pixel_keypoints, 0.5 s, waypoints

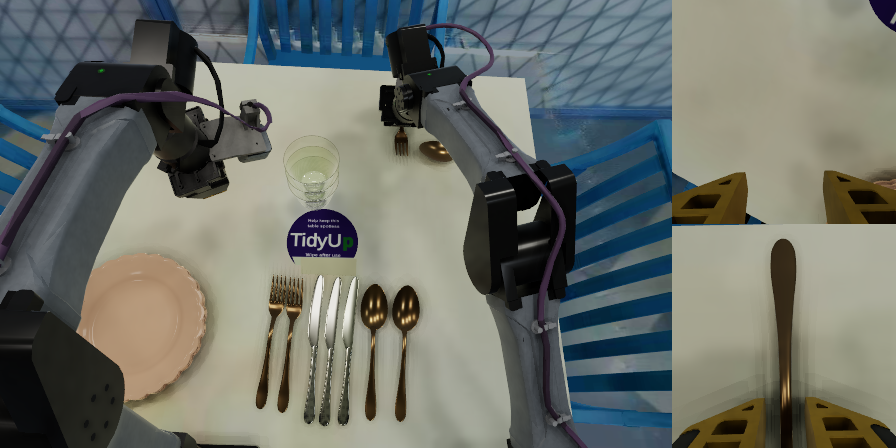R 128 -216 813, 4 -17 98, 100 6 -3, 16. L -182 -80 615, 2 13 99, 34 93 -13, 34. Camera 698, 0 -38 -92

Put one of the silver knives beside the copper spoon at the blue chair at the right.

R587319372559330392591332391 L343378500381446500369391501
